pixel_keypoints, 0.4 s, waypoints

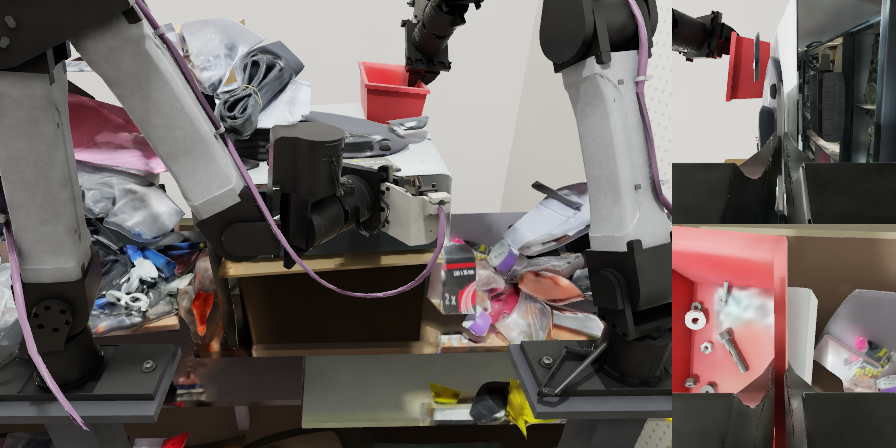R 142 -258 900, -17 25 95, 98 6 17, 4. L 50 -68 652, 62 -33 71, 4 92 39, 3. Camera 1584, -1 -87 -50

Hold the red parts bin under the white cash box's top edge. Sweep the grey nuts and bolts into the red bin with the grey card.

R600243501575296504584297502 L480464506538435500538416502
